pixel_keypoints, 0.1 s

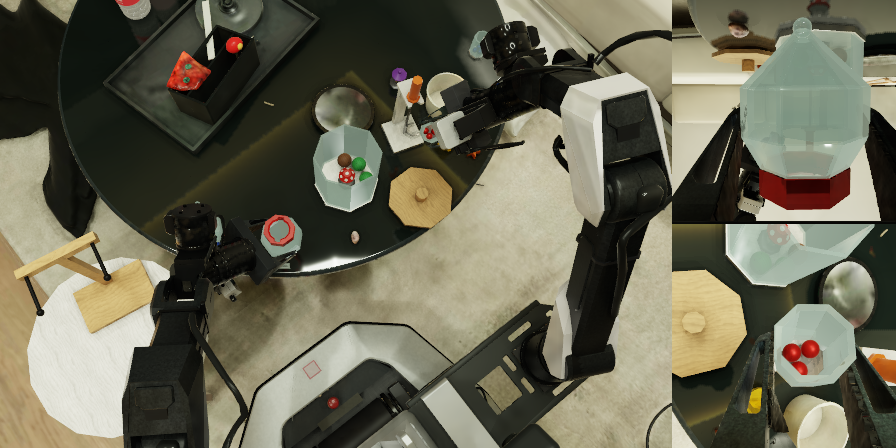R 155 -151 897, -69 21 70, -43 -89 -16, 31. L -95 22 929, 65 -31 69, -61 -76 24, 66. Camera 992, 0 -29 -96

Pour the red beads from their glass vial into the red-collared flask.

R638331475582387481571357479 L389556500432496498457543502
